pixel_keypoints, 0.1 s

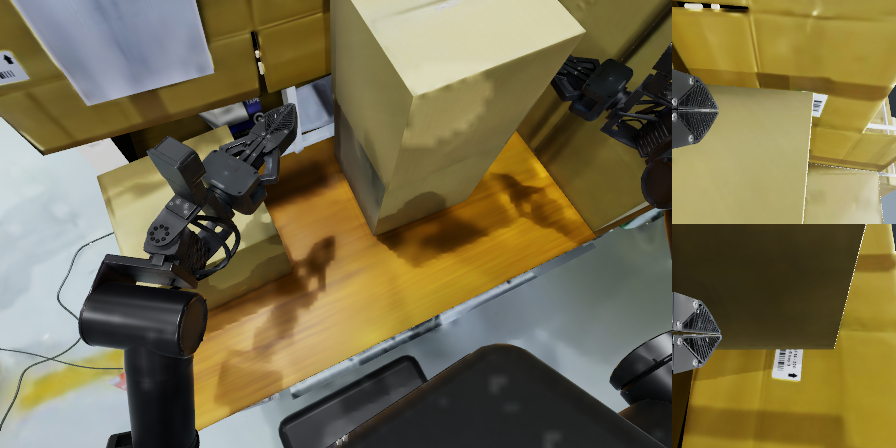R 323 -295 672, -74 -61 30, 68 -68 28, 0. L -69 -161 585, 53 -77 35, 85 46 -26, 0. Camera 896, 0 -37 -93

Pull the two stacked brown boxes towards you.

R757276478686228477693219477 L419404495476322490465314490
